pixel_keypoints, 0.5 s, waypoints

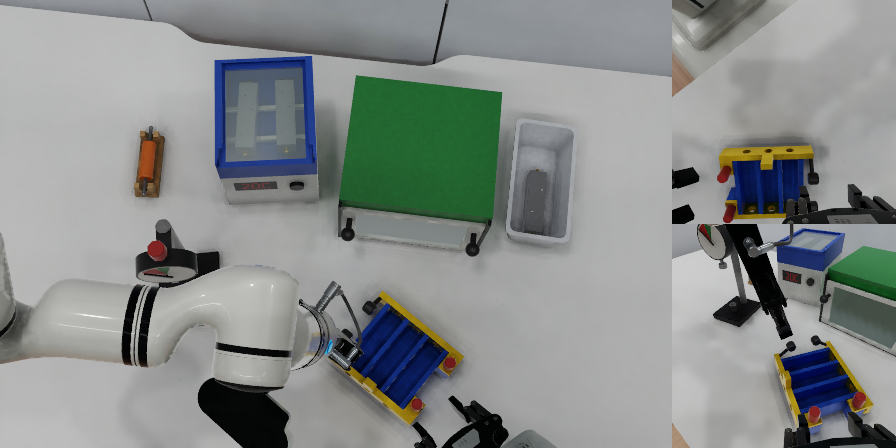R 116 216 915, -41 -32 85, 81 -55 18, 42. L -5 121 931, 17 12 98, -77 -61 21, 42. Camera 1025, 0 -32 -95

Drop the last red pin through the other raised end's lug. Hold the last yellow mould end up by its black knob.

R699882479601834479659769483 L448655465446619472501689468
